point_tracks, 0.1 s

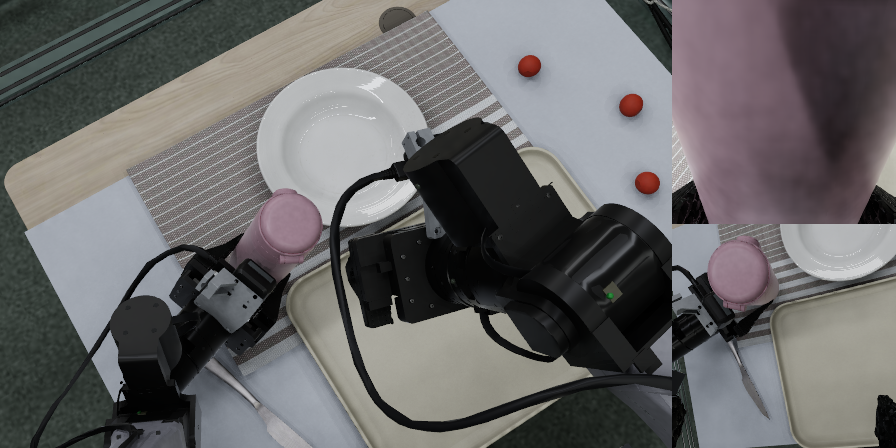R 58 30 698, -36 0 93, 91 -21 36, 94. L -85 43 949, 54 -65 54, 76 65 1, 65. Camera 956, 0 -36 -93
0: (483.5, 266.9, 0.586)
1: (344.0, 276.6, 0.678)
2: (466.2, 245.5, 0.719)
10: (191.9, 339.6, 0.884)
11: (288.5, 286.5, 0.949)
12: (230.6, 237.6, 0.948)

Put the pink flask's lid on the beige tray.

0: (474.2, 280.5, 0.581)
1: (329.3, 278.0, 0.668)
2: (453.5, 259.3, 0.713)
10: (192.0, 342.8, 0.849)
11: (276.9, 269.7, 0.907)
12: (247.1, 242.3, 0.899)
